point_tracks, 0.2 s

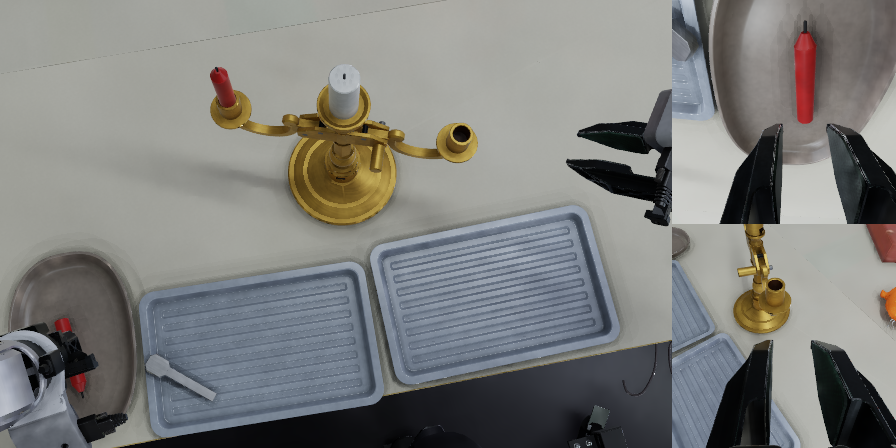R 195 -57 642, -79 -22 57, 40 -89 21, 22. L -255 115 754, -6 -1 100, -95 31 -6, 25. Camera 822, 0 -23 -97
0: (753.5, 180.6, 0.574)
1: (577.8, 174.3, 0.638)
2: (596.0, 127.5, 0.647)
10: (13.6, 375.3, 0.634)
11: (32.7, 358.0, 0.753)
12: (80.6, 342.3, 0.756)

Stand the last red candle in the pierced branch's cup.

0: (753.3, 180.6, 0.574)
1: (577.4, 174.9, 0.638)
2: (596.0, 126.9, 0.647)
10: (13.6, 376.9, 0.638)
11: (32.4, 364.6, 0.756)
12: (81.1, 347.8, 0.759)
